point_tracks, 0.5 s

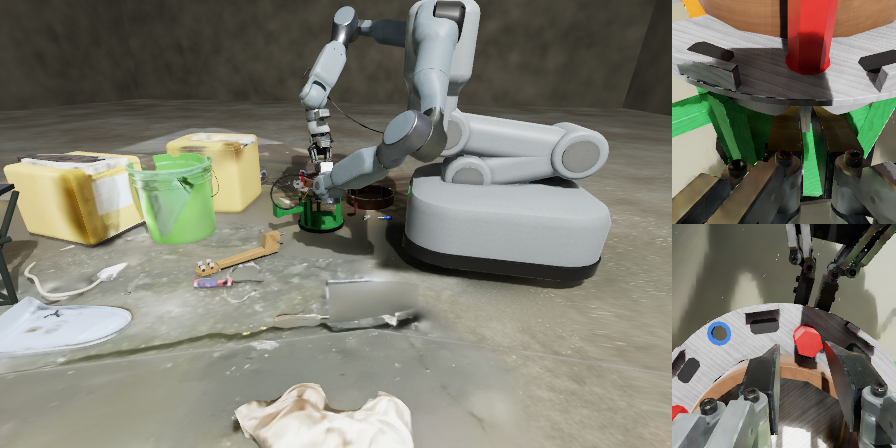R -51 -188 1337, 11 98 17, -91 17 -37, 29. L -52 -103 1359, -12 6 99, 99 -6 12, 8. Camera 603, 0 -92 -40
0: (319.3, 144.4, 1.317)
1: (328.8, 175.0, 1.346)
2: (317.2, 176.5, 1.328)
10: (325.6, 193.7, 1.240)
11: (326.4, 197.9, 1.361)
12: (319.5, 198.3, 1.358)

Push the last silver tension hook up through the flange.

0: (316.7, 144.5, 1.312)
1: (327.1, 174.7, 1.347)
2: (316.6, 176.8, 1.321)
10: (325.5, 193.8, 1.240)
11: (325.4, 198.0, 1.360)
12: (320.4, 198.3, 1.358)
